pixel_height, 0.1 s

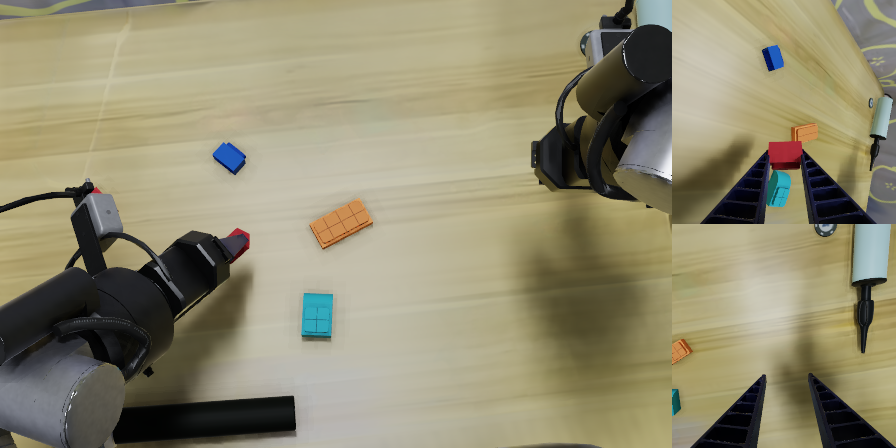R 232 741 251, 0 97 24, 100 0 -2, 44. L -108 805 198, 38 71 58, 66 -66 37, 31. Camera 892, 0 96 27, 100 0 0

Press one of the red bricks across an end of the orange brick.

R580178151500500500501 L243241087490489489469
